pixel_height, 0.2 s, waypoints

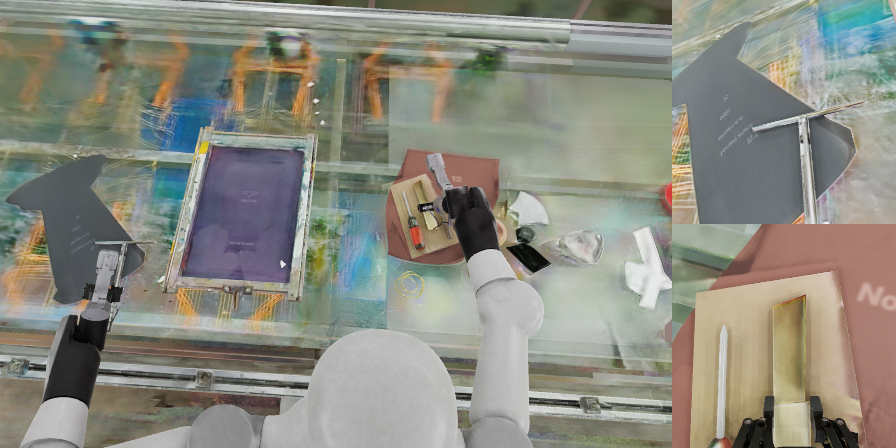R 302 1227 650, -10 89 44, 98 0 21, 30. L -613 1170 367, -34 69 63, 90 43 2, 31. Camera 1254, 1 90 43, 100 -1 0

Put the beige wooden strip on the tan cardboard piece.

R427207023500500500470 L105286083500500500501
